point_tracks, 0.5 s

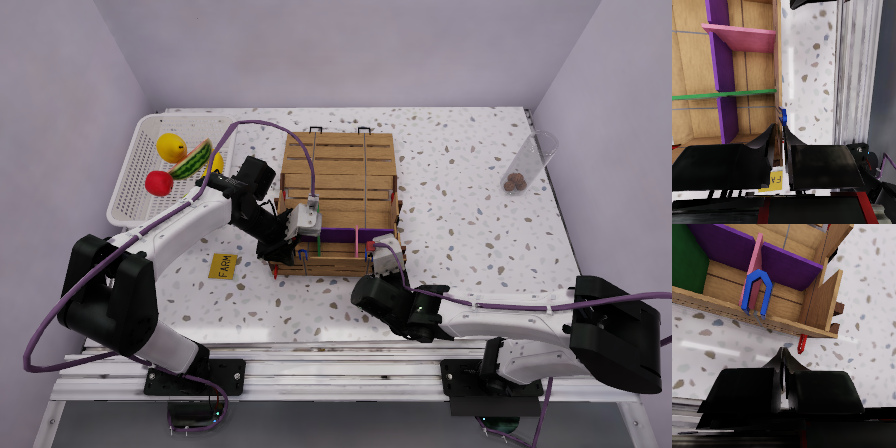R 113 131 848, -8 -35 93, 96 -28 -3, 0. L -95 71 828, 65 48 60, -2 79 -61, 12. Camera 850, 0 -50 -87
0: (400.0, 314.7, 0.736)
1: (382.9, 284.8, 0.848)
2: (391.7, 282.2, 0.847)
10: (248.7, 230.9, 0.757)
11: (291.5, 263.3, 0.818)
12: (292.8, 250.6, 0.838)

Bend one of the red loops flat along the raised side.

0: (414.9, 307.7, 0.742)
1: (391.6, 280.0, 0.853)
2: (399.9, 276.5, 0.853)
10: (248.8, 231.1, 0.757)
11: (291.6, 263.2, 0.819)
12: (292.9, 250.5, 0.839)
